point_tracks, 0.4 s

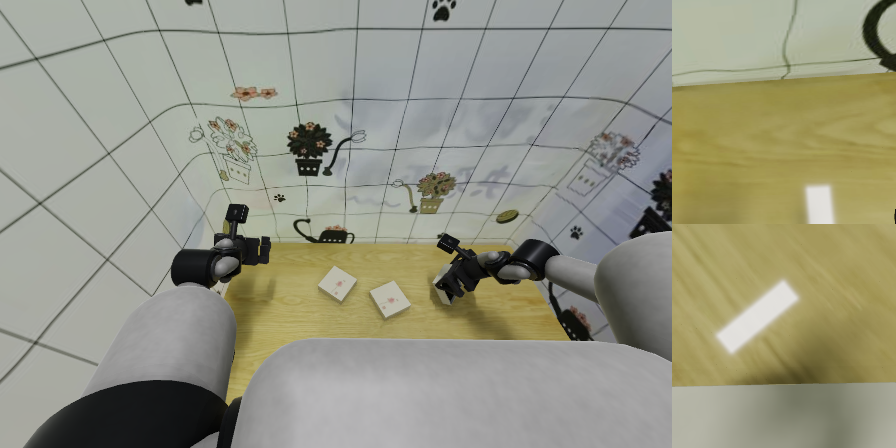R 320 151 689, -33 39 86, 67 -54 50, 84. L -227 56 647, 8 -7 99, 99 7 -8, 89. Base. Camera 687, 0 -69 -72
0: (481.8, 266.3, 0.586)
1: (438.0, 288.1, 0.663)
2: (453.8, 264.7, 0.715)
10: (229.6, 253.1, 0.528)
11: (272.2, 246.0, 0.643)
12: (233.6, 243.0, 0.651)
base: (0.000, 0.000, 0.000)

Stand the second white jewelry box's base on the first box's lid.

0: (506.1, 292.8, 0.576)
1: (448.8, 294.4, 0.650)
2: (465.2, 271.1, 0.699)
10: (229.6, 253.2, 0.528)
11: (272.2, 246.1, 0.643)
12: (233.6, 243.1, 0.652)
